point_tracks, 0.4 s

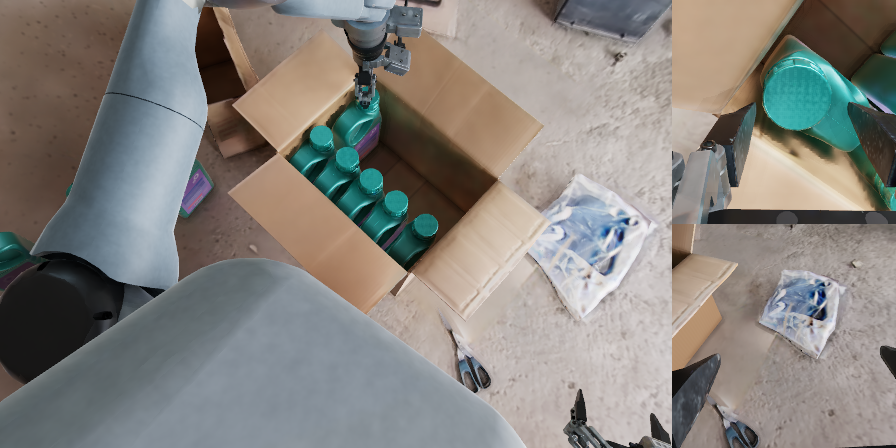R 400 255 757, 28 -56 78, 94 31 -12, 101. L 62 -265 1071, 5 31 95, -10 95 -30, 59. Camera 1184, 0 -30 -96
0: (627.9, 480.6, 0.663)
1: (573.1, 387.2, 0.764)
2: (658.5, 416.5, 0.750)
10: (366.9, 57.5, 0.957)
11: (364.8, 110.6, 1.059)
12: (368.2, 76.3, 1.083)

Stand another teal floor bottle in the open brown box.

10: (334.3, 43.7, 0.897)
11: (337.4, 101.7, 0.999)
12: (341.7, 65.2, 1.022)
